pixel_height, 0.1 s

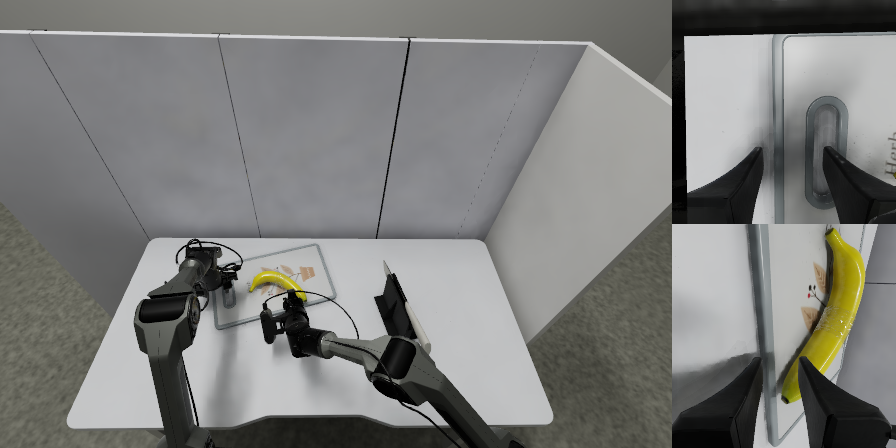R -108 903 499, -23 68 70, -18 -74 65, 29. L -343 908 557, -6 98 17, 95 0 32, 52. Camera 940, 2 73 68, 100 -2 0

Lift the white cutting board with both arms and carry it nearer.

R293307035499501499499 L217292024500500500499
